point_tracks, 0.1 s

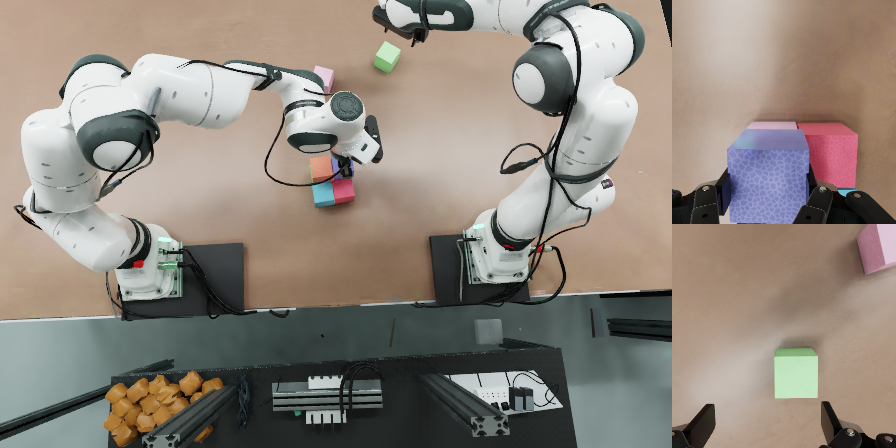R 192 -556 1214, 0 20 98, -85 -52 10, 89. L 19 -177 1193, 0 20 98, 15 97 -20, 59. Camera 1242, 0 -20 -98
0: (407.0, 9.2, 1.096)
1: (415.8, 46.7, 1.208)
2: (384.4, 29.3, 1.220)
10: (343.4, 147.9, 1.075)
11: (344.7, 176.4, 1.185)
12: (340.5, 151.3, 1.201)

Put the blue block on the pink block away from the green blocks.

0: (406.9, 9.1, 1.096)
1: (415.8, 46.6, 1.208)
2: (384.3, 29.3, 1.220)
10: (342.0, 147.9, 1.071)
11: (344.2, 181.0, 1.179)
12: (338.4, 146.0, 1.200)
